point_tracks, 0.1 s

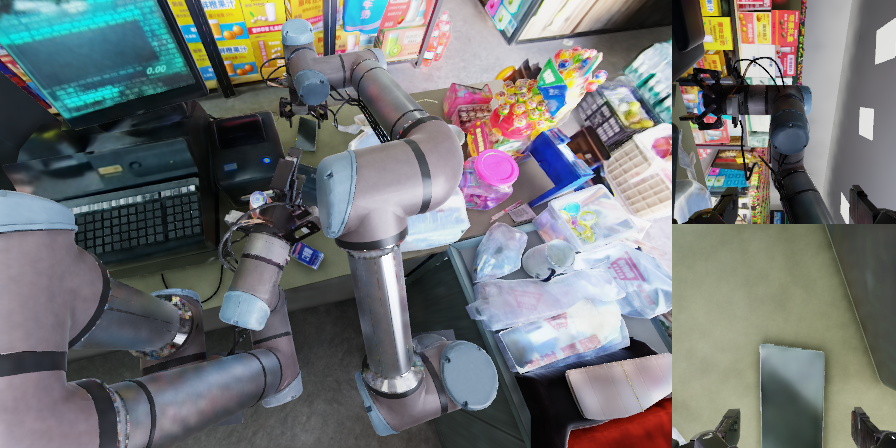R -102 -326 942, -4 39 92, -100 -5 -2, 87. L -74 -124 574, 25 -89 38, 3 -38 -92, 87. Camera 812, 4 -38 -92
0: (302.8, 97.2, 0.832)
1: (321.4, 126.9, 0.944)
2: (289.3, 125.1, 0.941)
10: (280.2, 214.7, 0.529)
11: (297.0, 146.0, 0.525)
12: (301.6, 176.9, 0.624)

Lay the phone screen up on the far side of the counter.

0: (301.9, 92.2, 0.812)
1: (321.0, 123.1, 0.924)
2: (288.0, 121.2, 0.922)
10: (276.8, 212.3, 0.515)
11: (294.1, 141.6, 0.511)
12: (299.2, 174.1, 0.610)
